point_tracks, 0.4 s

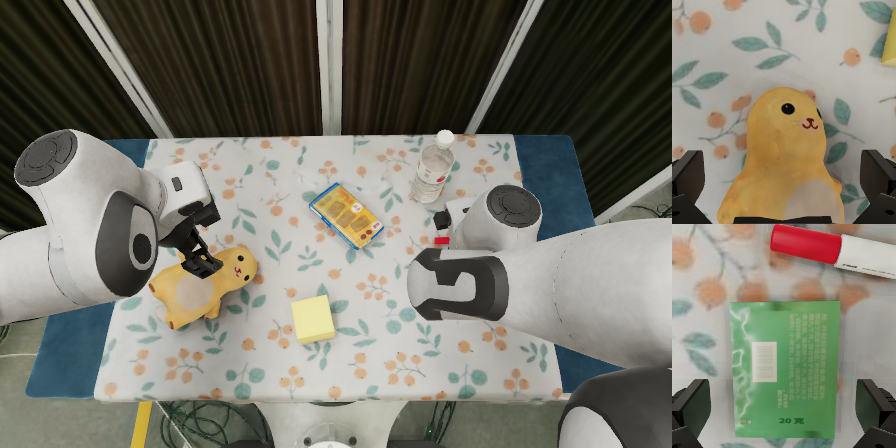R 236 100 852, 1 38 92, 98 -19 6, 80. L -218 32 720, 20 30 93, 43 83 -36, 85. Camera 868, -2 -39 -92
0: (469.4, 255.1, 0.742)
1: (429.1, 278.9, 0.849)
2: (476.7, 268.9, 0.856)
10: (167.5, 221.0, 0.608)
11: (218.1, 269.3, 0.701)
12: (198.5, 217.1, 0.739)

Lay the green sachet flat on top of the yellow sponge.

0: (467.6, 257.0, 0.754)
1: (428.0, 280.1, 0.862)
2: (475.0, 270.1, 0.869)
10: (167.5, 221.3, 0.608)
11: (218.2, 269.5, 0.701)
12: (198.5, 217.3, 0.739)
